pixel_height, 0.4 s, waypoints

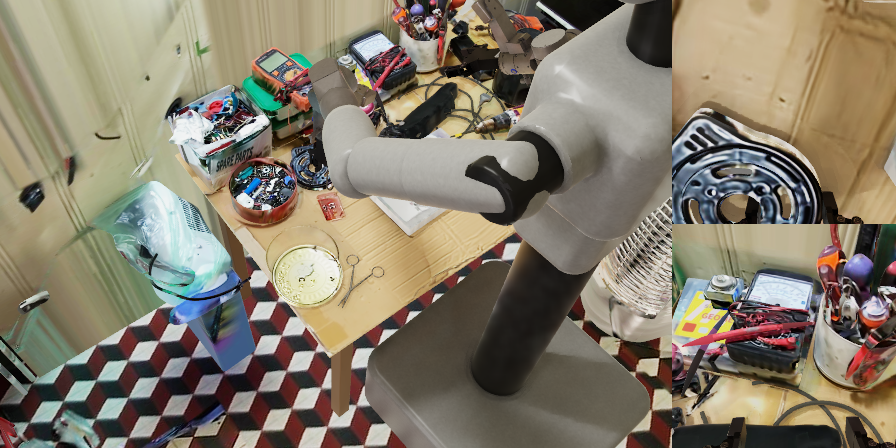R 268 1080 1149, -60 58 55, 67 -1 74, 70. L -11 1221 948, 0 100 0, 82 0 -58, 43. Camera 1239, 0 83 56, 100 -1 0

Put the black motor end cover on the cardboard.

L336164080501504500484
